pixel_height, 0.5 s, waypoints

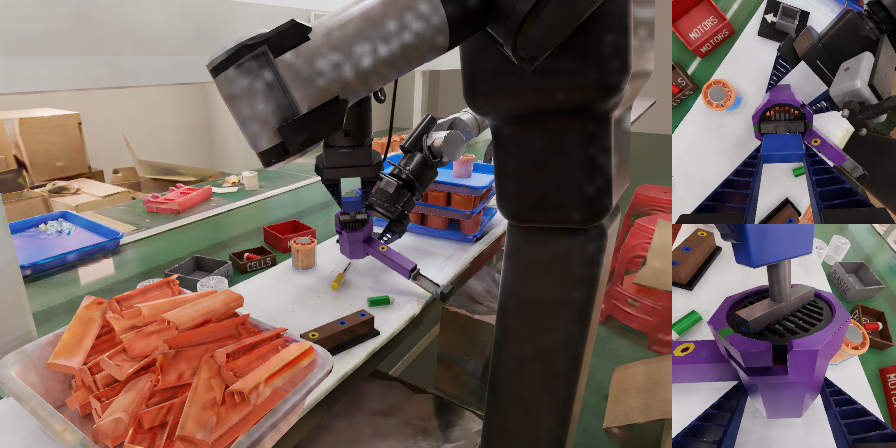R 43 375 919, -65 60 -47, -71 -25 66, 68. L 30 268 865, 7 90 43, 100 -7 -3, 40. Camera 439, 0 34 94, 100 1 0

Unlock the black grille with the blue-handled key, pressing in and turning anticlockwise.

R357243065500500500458 L352204169495446474460
